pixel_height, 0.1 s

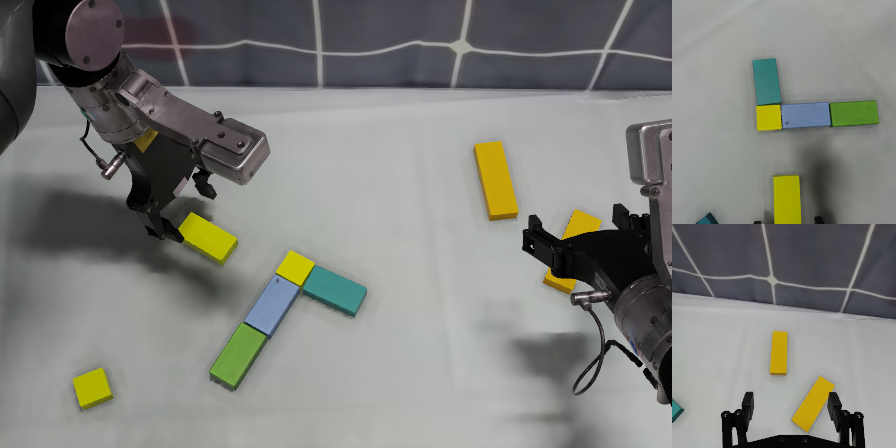R 214 693 345, -13 60 79, 99 2 15, 71. L -151 793 413, 26 95 -15, -51 0 -86, 51. Camera 852, 0 90 45, 100 0 0

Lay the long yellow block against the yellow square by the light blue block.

L179205057501501501501
